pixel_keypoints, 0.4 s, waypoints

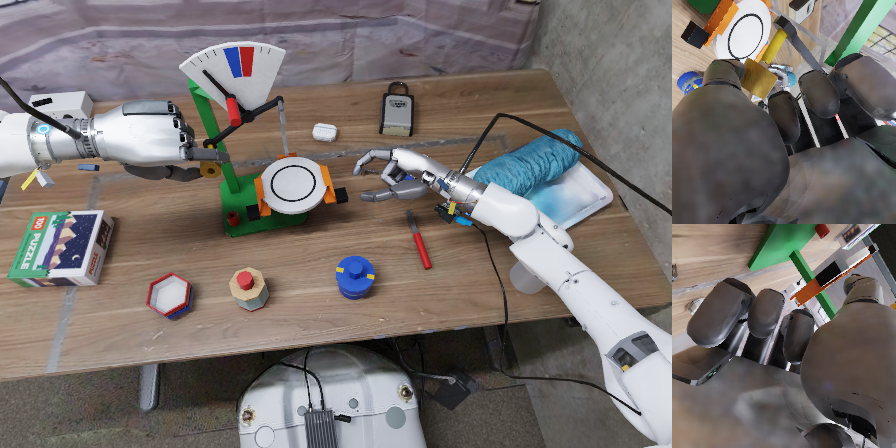R 52 -77 780, -88 39 26, 23 85 -48, 46, tips -48 -137 237, -46 -193 238, -14 -136 142, 7 -136 145, 23 -142 130. L -208 -95 648, 38 7 92, 84 -45 -31, 29, tips -36 145 230, -37 187 232, -12 139 144, 10 141 147, 28 145 133. Camera 788, 0 -50 -86

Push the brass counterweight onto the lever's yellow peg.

R583403500522420502532464499t500500500i500500500m500500500 L314383511379405515369414502t500500500i500499500
